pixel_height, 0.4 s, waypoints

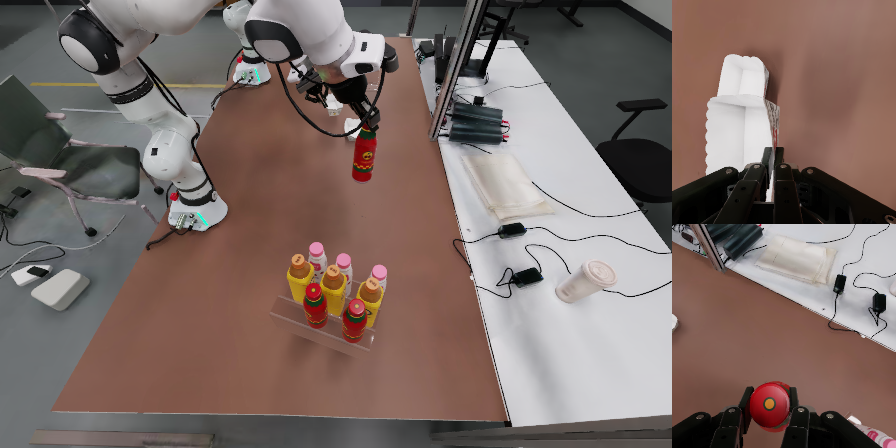R 82 432 625, 43 86 25, 50 1 -87, 36. L -51 790 1293, 47 88 -6, -87 45 -20, 2. Camera 930, 0 80 59, 100 0 0

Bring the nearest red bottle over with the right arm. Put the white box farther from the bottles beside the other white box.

R380112477503479496464 L318118087499524500498
